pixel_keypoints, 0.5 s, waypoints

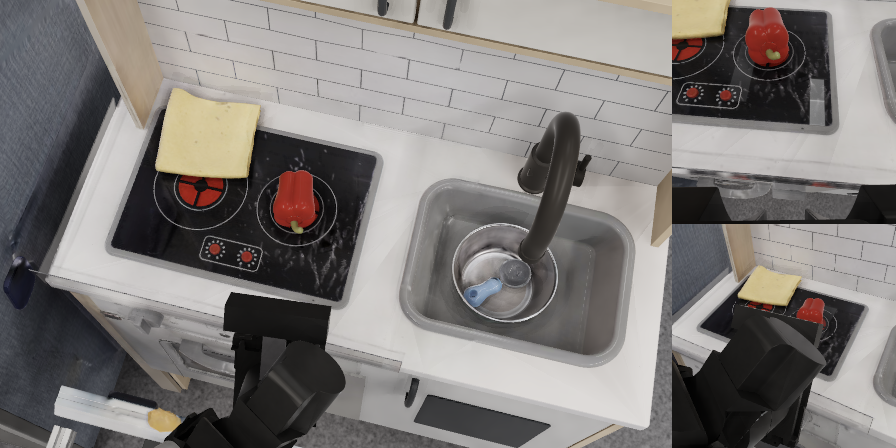R -54 157 881, 10 -39 91, 99 14 -5, 33. Camera 937, 0 -38 -93

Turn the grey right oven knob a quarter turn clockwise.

R425846538417731530461740534
